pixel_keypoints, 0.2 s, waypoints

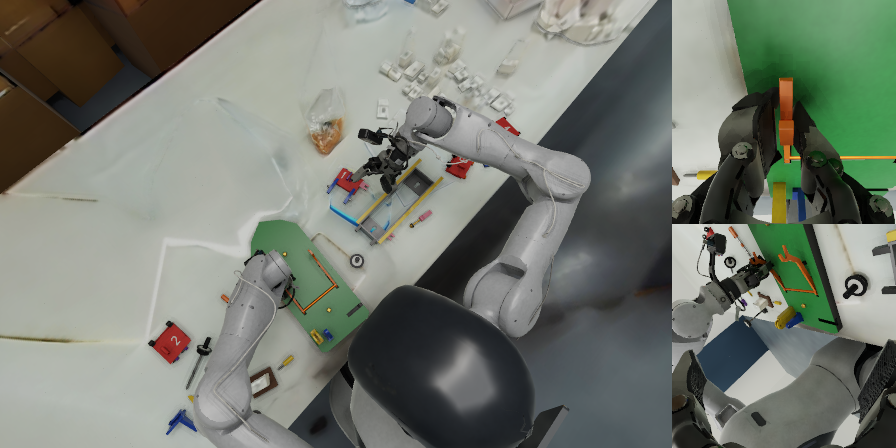R 88 -106 1003, -58 61 53, 74 12 67, 119. L -160 203 1131, 4 33 94, 77 -61 18, 6. Camera 1186, 0 -30 -95

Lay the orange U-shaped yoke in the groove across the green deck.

R560398500513435497548450503 L442586500455589501444603499
